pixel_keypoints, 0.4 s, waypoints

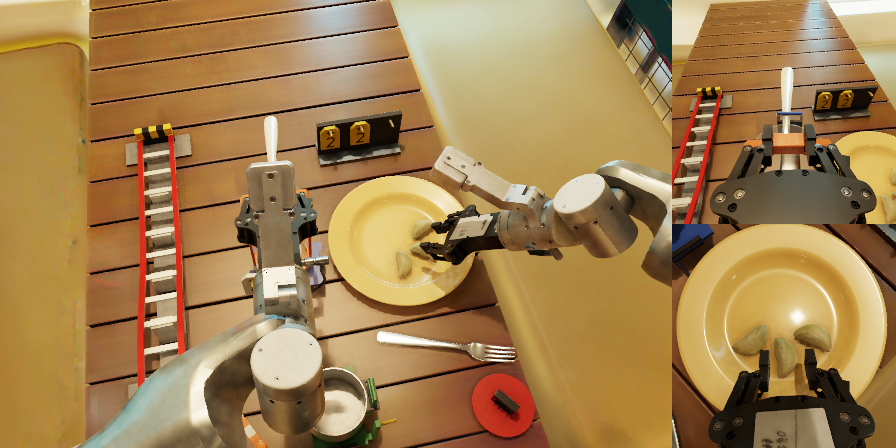R 147 19 849, -56 10 82, 51 -75 43, 31. L -72 -35 680, -13 -68 72, 99 -10 8, 28. Camera 809, 0 -50 -87

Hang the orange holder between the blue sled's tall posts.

R664509500591542499608498501 L470546517448440510432448510
